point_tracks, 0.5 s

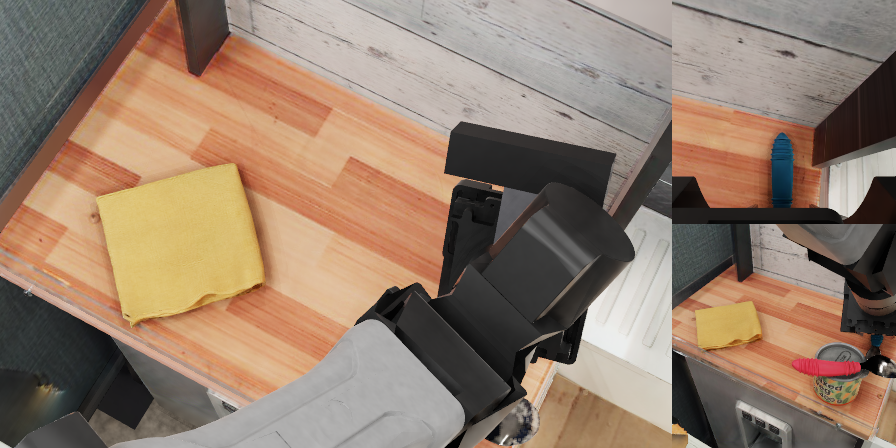R 131 49 757, 33 -32 89, 94 23 -27, 44. Camera 754, 0 -37 -93
0: (486.9, 370.9, 0.651)
1: (478.6, 283.4, 0.766)
2: (568.9, 305.9, 0.749)

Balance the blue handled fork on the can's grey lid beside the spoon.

0: (495.2, 350.0, 0.665)
1: (487.9, 265.4, 0.779)
2: (576.6, 287.2, 0.761)
